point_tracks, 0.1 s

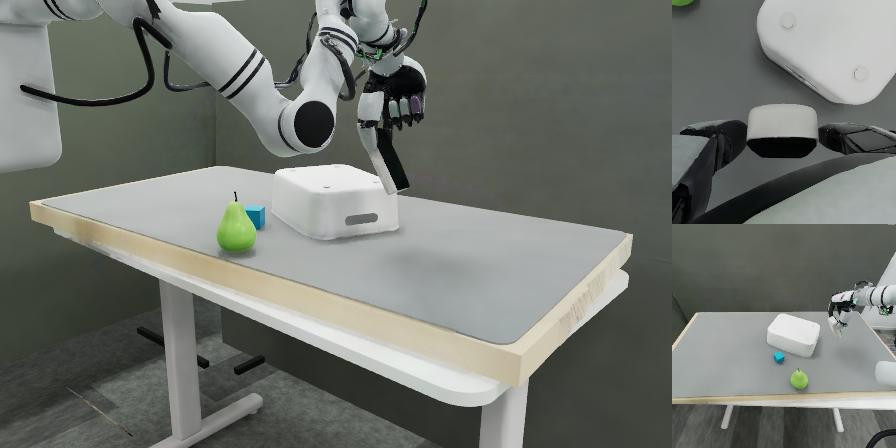R 80 -148 1089, -25 90 36, 51 -20 84, 52, tips -10 29 156, -10 107 163, -17 65 85, -34 67 76, -52 69 66. Camera 347, 0 -96 -28
0: (399.5, 75.3, 1.046)
1: (371.3, 143.3, 1.059)
2: (389.2, 139.9, 1.119)
3: (-0.010, 0.029, 0.156)
4: (-0.010, 0.107, 0.163)
5: (-0.017, 0.065, 0.085)
6: (-0.034, 0.067, 0.076)
7: (-0.052, 0.069, 0.066)

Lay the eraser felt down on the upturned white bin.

0: (396.1, 68.3, 1.058)
1: (367.6, 131.5, 1.096)
2: (374.0, 130.5, 1.118)
